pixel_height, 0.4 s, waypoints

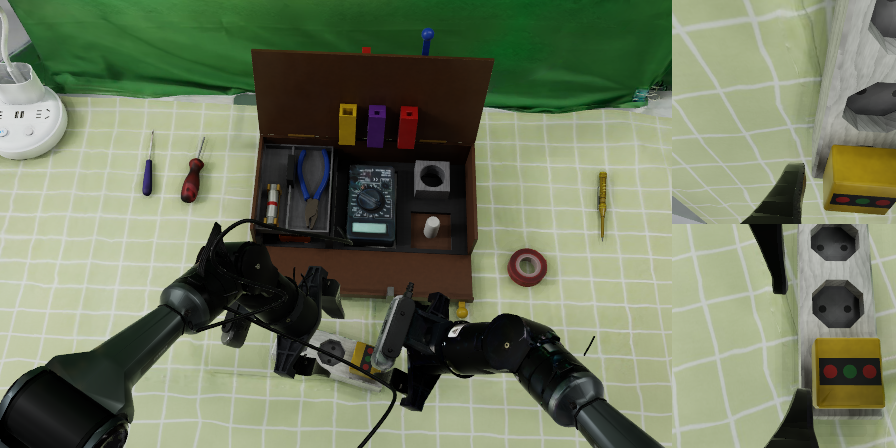R 69 917 241, -54 82 17, 29 0 96, 61. L -10 943 263, 48 87 -14, 29 0 96, 77. Camera 1027, 0 91 42, 100 0 0

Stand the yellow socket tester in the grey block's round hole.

R370362056500500500501 L340357027499500500499
